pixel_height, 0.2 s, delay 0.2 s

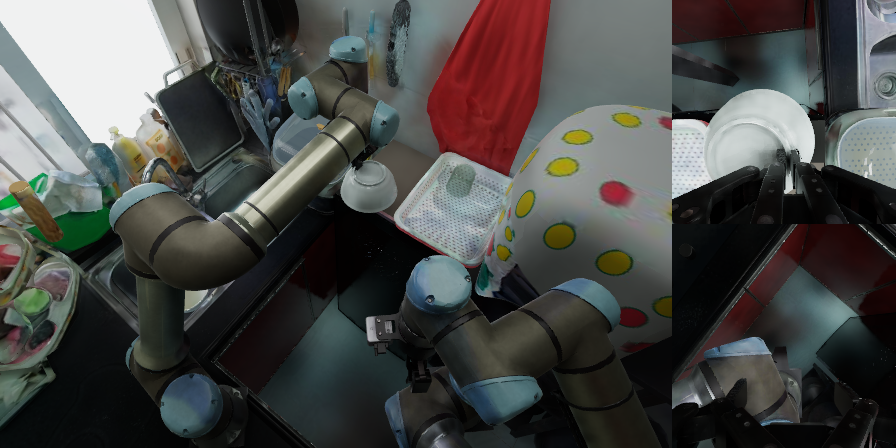R 120 732 197, 0 100 0, -4 0 100, 87. L 37 725 700, 7 100 -7, -75 10 65, 8. Camera 1229, -2 82 57, 100 3 0

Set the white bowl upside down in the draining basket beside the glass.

R408356497500500500501 L386159538497500498493
